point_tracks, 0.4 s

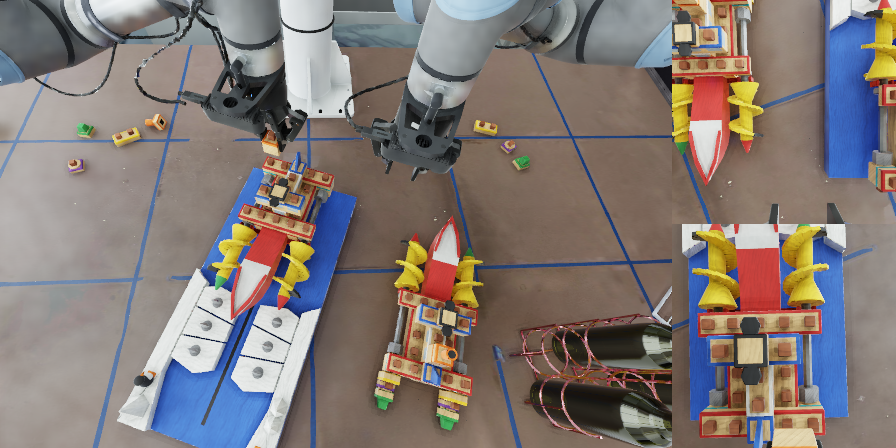R -119 -156 585, -5 42 91, -95 -30 9, 32. L 115 -94 536, -5 42 91, -95 -29 8, 43. Camera 705, 5 -42 -91
0: (263.2, 91.3, 0.477)
1: (286.2, 146.2, 0.583)
2: (260.9, 138.7, 0.587)
10: (422.9, 120.8, 0.427)
11: (384.4, 165.3, 0.539)
12: (419.3, 175.2, 0.534)

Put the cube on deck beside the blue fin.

0: (285.5, 126.5, 0.511)
1: (296.1, 170.1, 0.618)
2: (286.8, 167.4, 0.620)
10: (422.8, 120.8, 0.427)
11: (384.2, 165.3, 0.539)
12: (419.5, 175.3, 0.534)
